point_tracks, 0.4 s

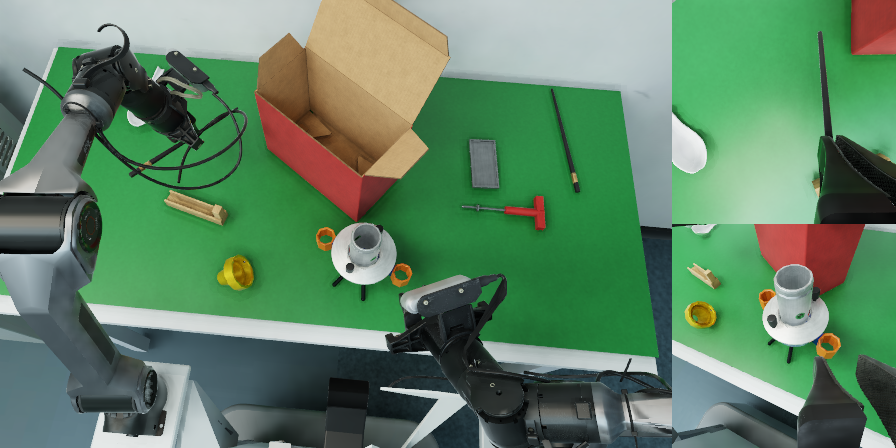R 115 107 713, -29 -40 87, 94 -29 18, 29. L -252 -159 873, 21 17 96, 71 65 -27, 5. Camera 861, 0 -38 -93
0: (460.3, 352.2, 0.609)
1: (401.4, 305.1, 0.708)
2: (432.9, 294.0, 0.717)
10: (152.4, 104.4, 0.758)
11: (195.7, 136.7, 0.870)
12: (186.5, 127.9, 0.877)

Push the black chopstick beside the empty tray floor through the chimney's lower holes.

0: (463.5, 350.4, 0.610)
1: (407.2, 301.1, 0.711)
2: (440.0, 290.3, 0.718)
10: (161.5, 123.1, 0.738)
11: (207.2, 159.0, 0.845)
12: (202.0, 150.7, 0.852)
